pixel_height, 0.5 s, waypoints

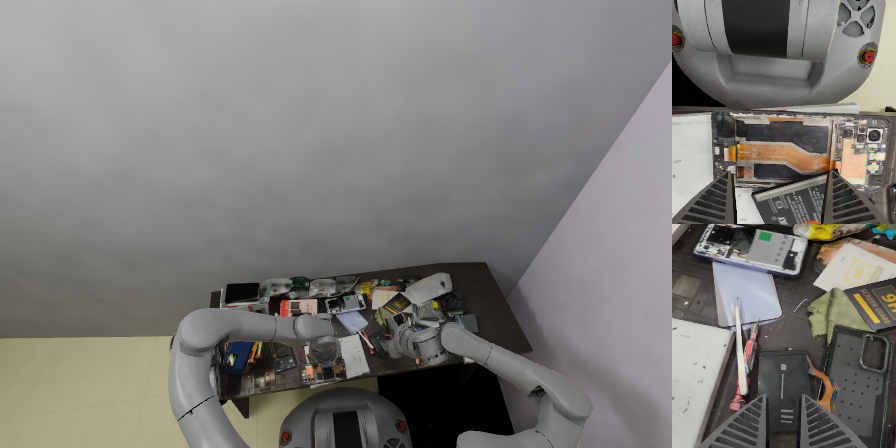R 180 1204 533, -20 88 42, 90 0 43, 23. L -36 1234 468, 1 99 13, -99 4 -17, 70. Camera 1289, 0 74 68, 100 0 0

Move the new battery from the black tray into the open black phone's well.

R388342085500500500499 L321352054478470500513
